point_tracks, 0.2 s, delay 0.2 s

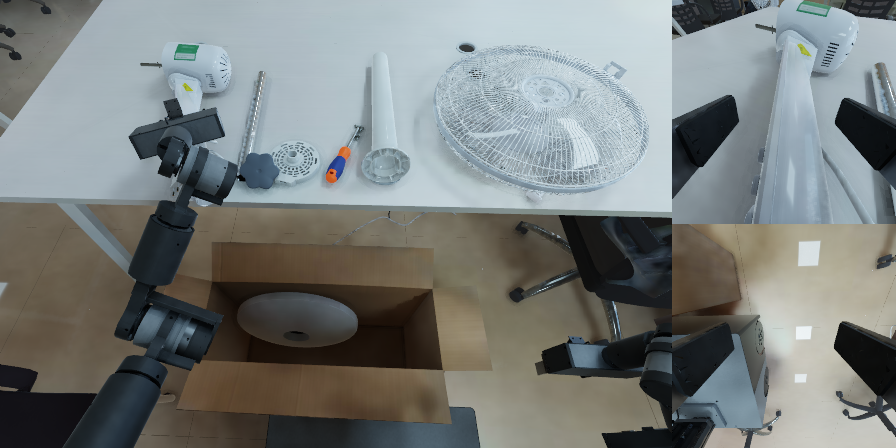R 503 325 734, 1 52 85, 100 5 -4, 86. L -338 -230 735, -32 -44 84, 93 -32 18, 85. Camera 1331, -1 -51 -86
0: (598.4, 361.0, 0.632)
1: (537.9, 368.4, 0.736)
2: (586.6, 371.3, 0.732)
10: (180.4, 132.2, 0.635)
11: (208.1, 114.6, 0.745)
12: (160.3, 127.1, 0.726)

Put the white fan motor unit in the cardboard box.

10: (181.6, 132.9, 0.637)
11: (209.2, 115.3, 0.748)
12: (161.4, 127.8, 0.728)
